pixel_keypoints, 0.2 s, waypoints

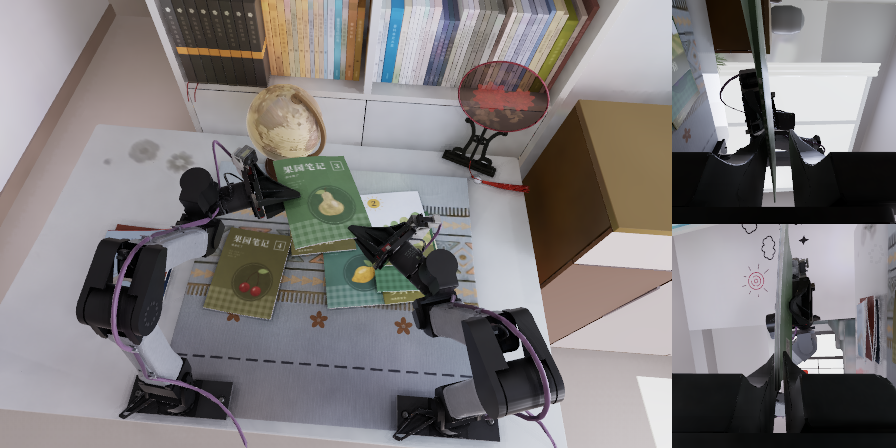R 39 11 842, -69 -68 25, -24 55 80, 4. L -87 -57 856, 96 -27 12, -4 -51 -86, 20. Camera 966, 2 -50 -87

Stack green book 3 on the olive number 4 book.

R562570500521504503518512497 L398484499453447487456473511
